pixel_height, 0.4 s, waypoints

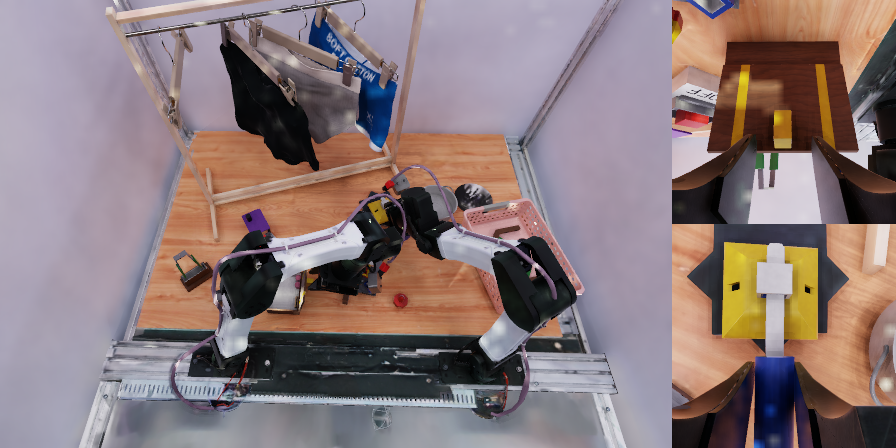R 165 893 546, -26 61 74, 91 -9 40, 26. L -55 843 343, -36 93 2, -4 0 -100, 39. Camera 956, -1 86 51, 100 1 0

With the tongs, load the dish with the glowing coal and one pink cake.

R395222046502499497474 L302281165509482481533
